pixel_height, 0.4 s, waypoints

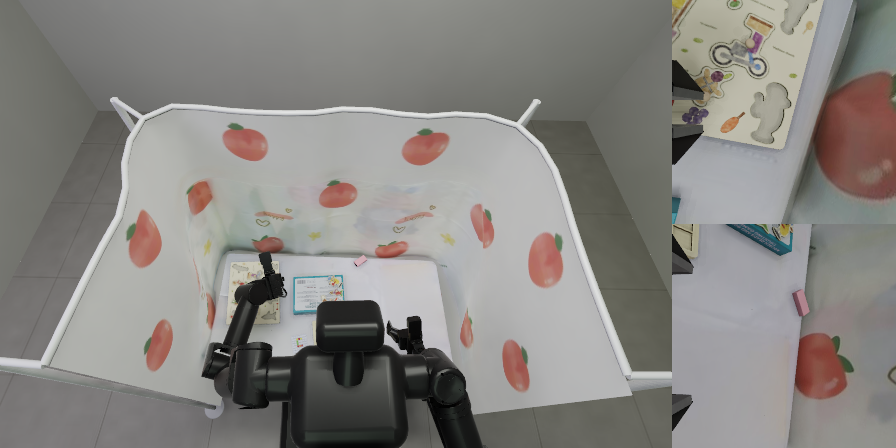R 266 1353 365, -13 59 80, 99 1 15, 86. L -253 1433 563, -16 88 45, 95 1 32, 20. Camera 1499, 1 86 51, 100 -1 0

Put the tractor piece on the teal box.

R401321146500500500501 L254273041501469500501
